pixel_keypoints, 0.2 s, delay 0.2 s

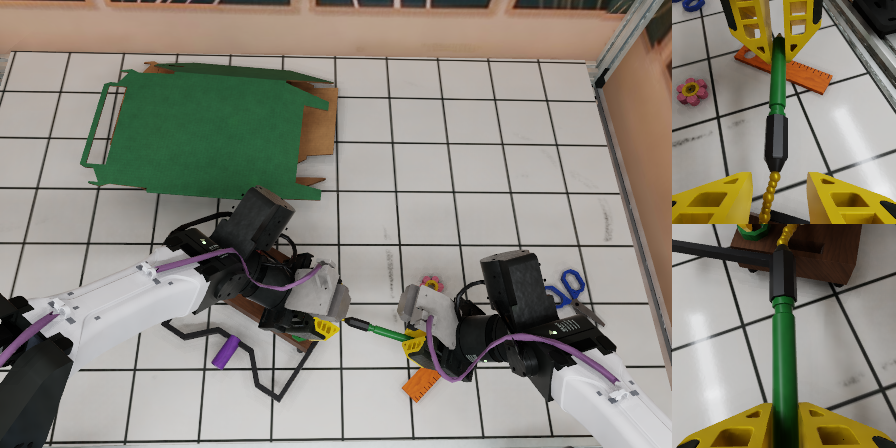R 104 159 786, -69 16 70, 29 -83 48, 11. L -3 124 781, 75 45 48, -29 88 -38, 28. Camera 859, 5 -44 -90

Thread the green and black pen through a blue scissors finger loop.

R653670500574684504577664497 L440589514505668512516615513
